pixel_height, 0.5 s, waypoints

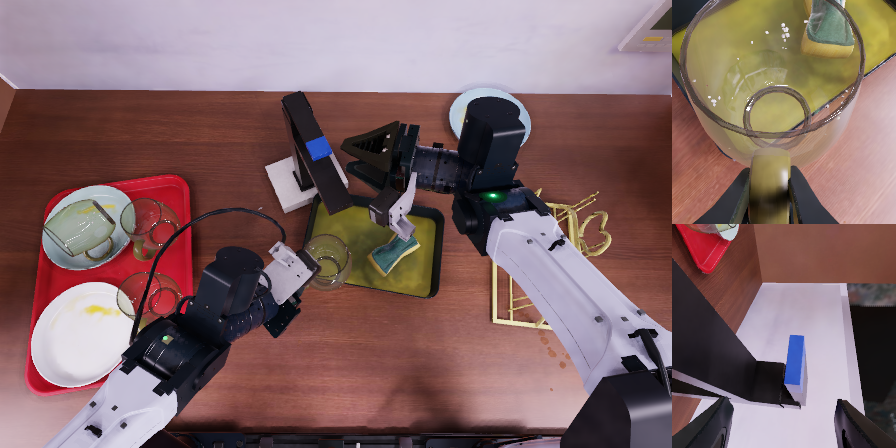R 23 446 276, -95 17 28, -15 -99 6, 47. L -62 592 124, 50 74 46, 68 0 -74, 17. Camera 707, 0 93 36, 100 0 0

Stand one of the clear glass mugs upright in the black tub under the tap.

R353157260500500500499 L301280124502500498483
